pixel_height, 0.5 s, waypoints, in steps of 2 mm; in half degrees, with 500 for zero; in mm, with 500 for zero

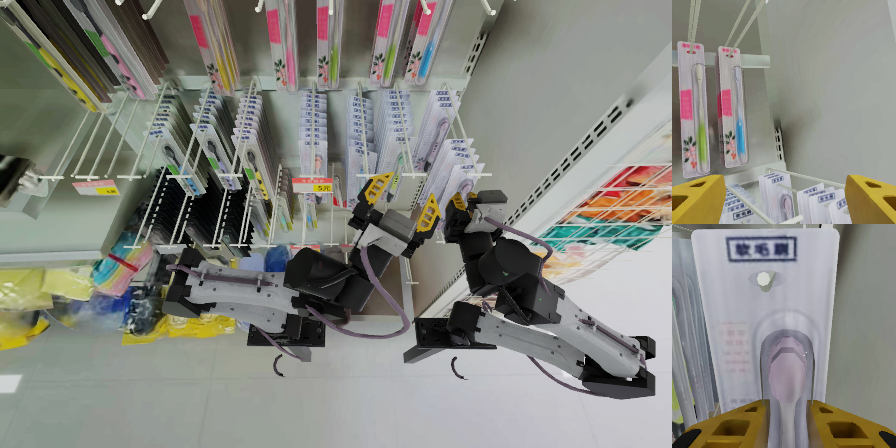R 259 517 353, -2 -2 100, 100 -6 1, 17. L 106 369 266, 49 -48 73, 86 13 -49, 60. Camera 1382, 0 87 49, 100 0 0

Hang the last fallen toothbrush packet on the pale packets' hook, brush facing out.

R462197432502491506486 L408190507500500500501
